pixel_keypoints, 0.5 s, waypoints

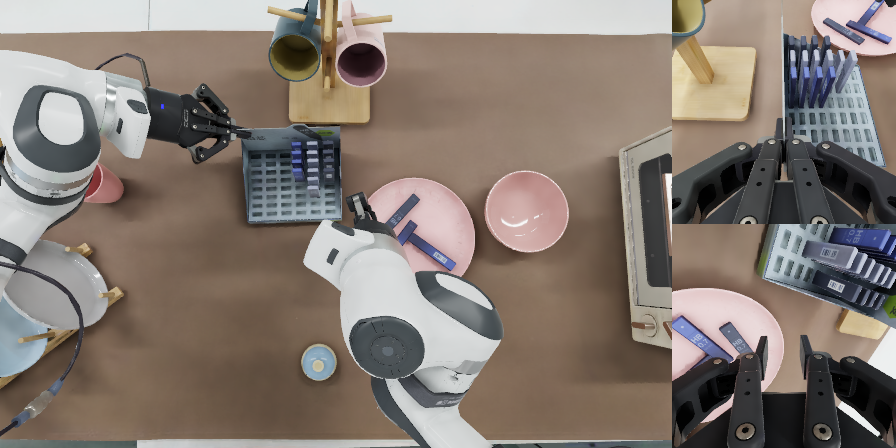R 51 -14 732, 0 -37 93, -35 -87 -35, 31. L -159 -154 748, 77 6 63, 2 99 -12, 3. Camera 854, 0 -12 -99

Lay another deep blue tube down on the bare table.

R575537515565535515568494529 L334341503404373504404358503
